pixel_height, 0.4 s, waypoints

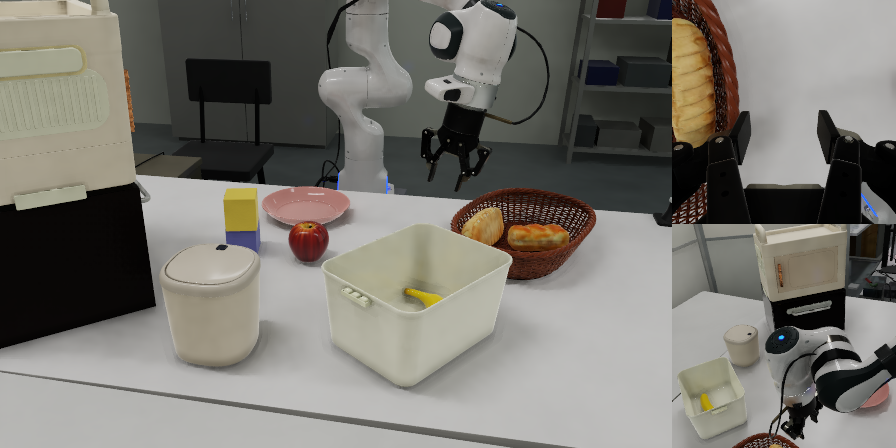R 222 417 1140, -19 98 5, -86 -19 46, 56. Camera 542, 0 41 91, 100 0 0

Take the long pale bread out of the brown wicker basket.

R488202101493514478508
